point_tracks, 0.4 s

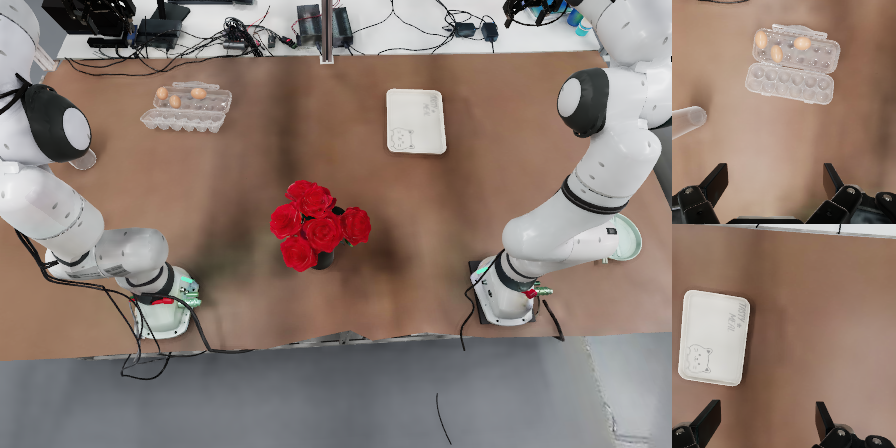R 541 -579 1071, -1 41 91, 100 -8 5, 88. L -574 -500 956, -2 43 90, 99 -10 7, 88. Camera 1160, 1 -40 -91
0: (543.3, -16.1, 0.962)
1: (503.6, 26.4, 1.069)
2: (539.6, 24.3, 1.074)
10: (87.8, -15.2, 0.847)
11: (136.4, 30.5, 0.960)
12: (93.4, 33.0, 0.952)

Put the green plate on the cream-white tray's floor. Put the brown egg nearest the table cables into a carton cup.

0: (549.9, -5.7, 0.964)
1: (516.6, 35.2, 1.072)
2: (538.4, 34.0, 1.076)
10: (91.6, -11.1, 0.862)
11: (132.1, 33.7, 0.974)
12: (102.4, 35.1, 0.968)
